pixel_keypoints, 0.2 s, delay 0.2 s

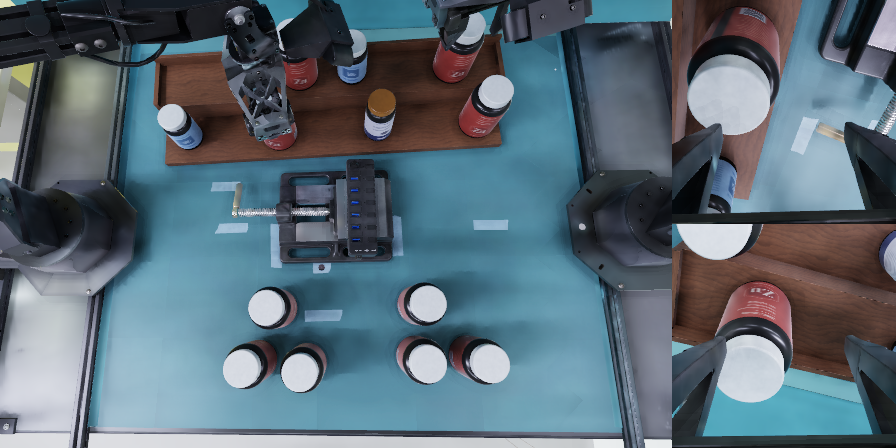R 185 -261 533, 4 24 97, -94 33 -4, 65. L -100 -163 572, 1 23 97, 30 93 -22, 66. Camera 676, -3 -22 -97

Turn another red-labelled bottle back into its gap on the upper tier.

R668154464662241475604284468 L410291467443403473419324474
